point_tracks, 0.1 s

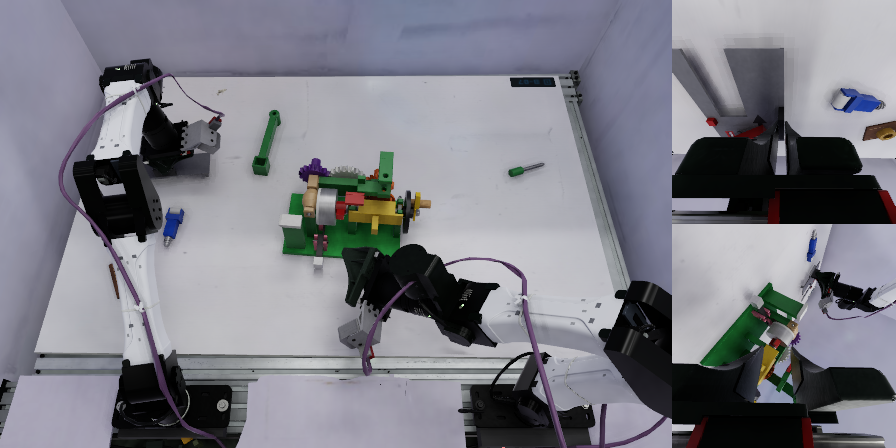R 28 66 907, -75 -10 65, -53 -50 -69, 39. L -364 -120 1112, 15 49 86, 8 86 -51, 8. Camera 955, -2 -48 -88
0: (409.7, 272.6, 0.829)
1: (360.3, 269.0, 0.927)
2: (343.3, 253.7, 0.887)
10: (140.4, 132.6, 1.009)
11: (166.5, 173.7, 1.105)
12: (167.6, 163.2, 1.119)

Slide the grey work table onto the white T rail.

0: (409.7, 272.5, 0.829)
1: (360.4, 268.9, 0.927)
2: (343.3, 253.4, 0.887)
10: (155.0, 120.5, 0.946)
11: (181.7, 161.3, 1.048)
12: (182.5, 153.2, 1.057)
